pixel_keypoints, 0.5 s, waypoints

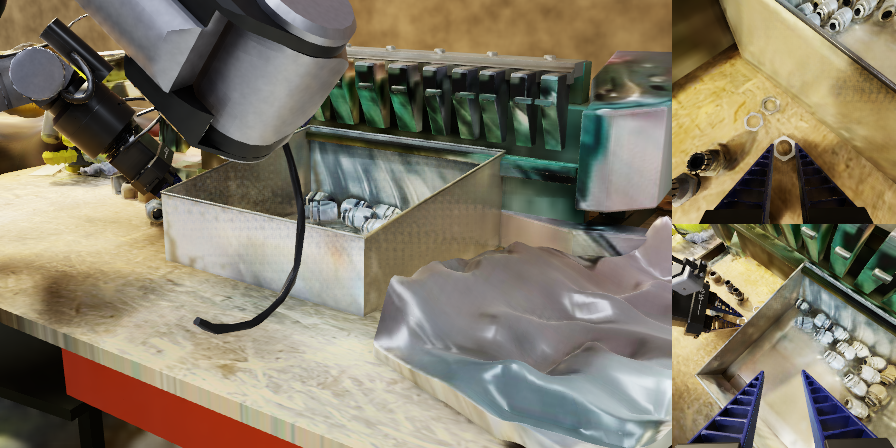R -61 -128 969, -7 54 84, 99 -4 11, 44. L -189 -17 1134, 74 61 29, 13 30 -95, 26. Camera 344, 0 -95 -30

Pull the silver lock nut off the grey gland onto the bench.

R455236497425344498481342498 L301413502369503494370484509
